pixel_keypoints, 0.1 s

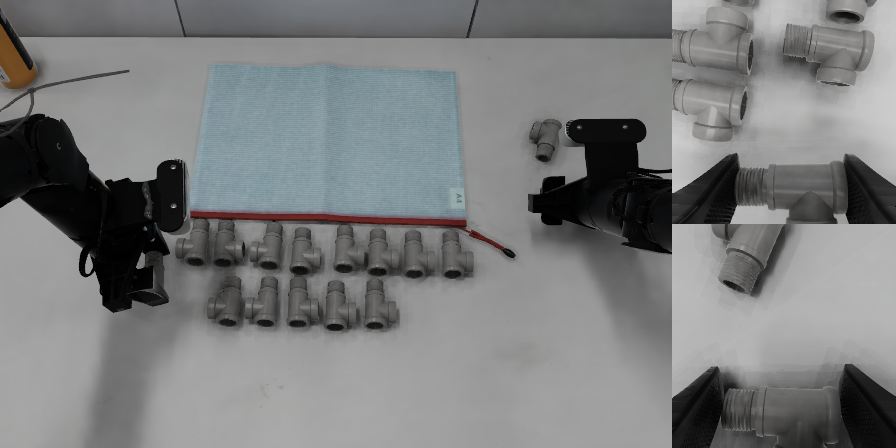R 289 -36 791, 0 -13 99, 100 -2 0, 60. L -195 53 705, 26 50 82, 12 83 -55, 53. Camera 703, 0 -46 -89

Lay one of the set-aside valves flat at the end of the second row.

R783460476710446480773445479 L267520476344612494348570459
